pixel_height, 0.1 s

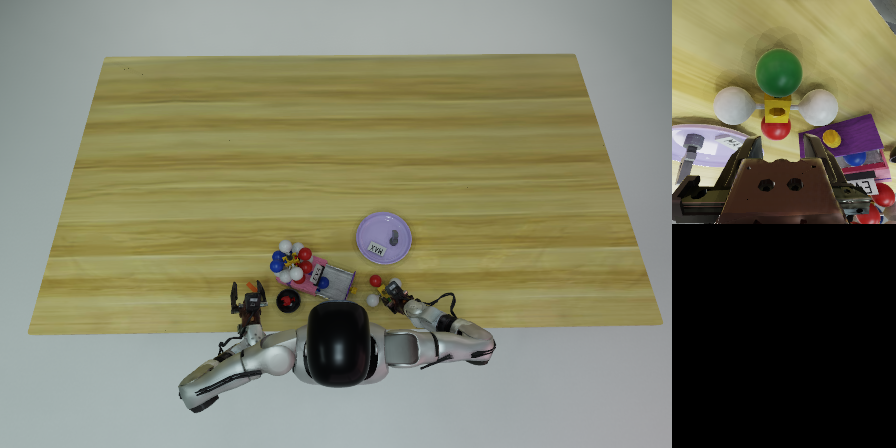R 146 1154 197, -40 79 47, -78 -2 -62, 35. L -272 1019 203, -25 25 93, -91 -39 -14, 57. Camera 1230, -2 93 36, 100 2 0

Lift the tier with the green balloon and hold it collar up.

R392300058496508494501 L247285211500500500501
